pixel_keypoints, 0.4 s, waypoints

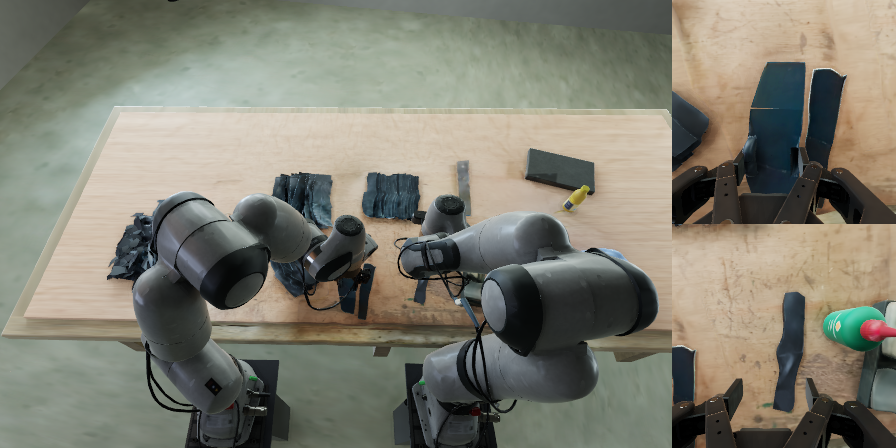R 274 128 1188, 2 50 87, 99 12 -9, 70. L 38 191 1219, 2 53 85, 99 11 -9, 58. Camera 1178, -1 -53 -85

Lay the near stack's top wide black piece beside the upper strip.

R594535499574557499600562500 L513565506518590507507588504
